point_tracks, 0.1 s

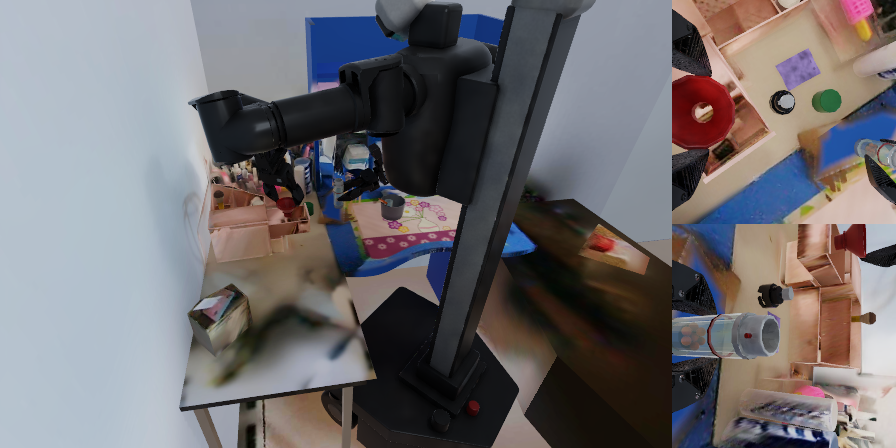R 9 -108 1439, -89 46 -5, -33 -55 77, 38. L -154 -66 1182, 13 58 80, 93 22 -31, 66. Camera 795, 0 -81 -58
0: (365.6, 181.9, 1.445)
1: (340.8, 199.8, 1.416)
2: (335.8, 192.5, 1.461)
10: (277.9, 177.4, 1.086)
11: (299.8, 205.9, 1.168)
12: (275.8, 200.6, 1.195)

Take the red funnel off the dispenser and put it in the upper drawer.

0: (365.6, 181.9, 1.445)
1: (339.1, 197.4, 1.431)
2: (337.4, 194.8, 1.446)
10: (279.0, 182.1, 1.099)
11: (294.7, 208.6, 1.188)
12: (282.3, 205.7, 1.202)
